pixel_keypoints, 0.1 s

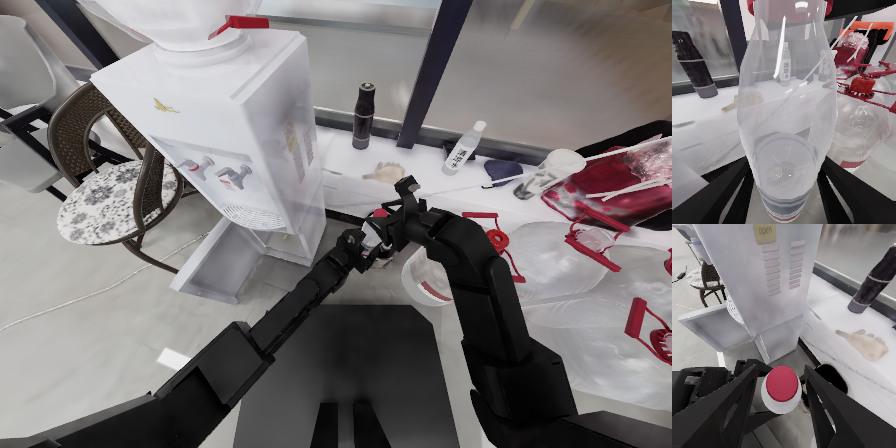R 97 -23 435, -59 -30 75, 74 -58 34, 53. L 99 37 533, 70 -51 50, 70 61 -36, 60. Base. Camera 979, 0 -50 -87

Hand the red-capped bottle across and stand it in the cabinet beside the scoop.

R590511501530500498553471503 L505558497540526511529513483 B500500500
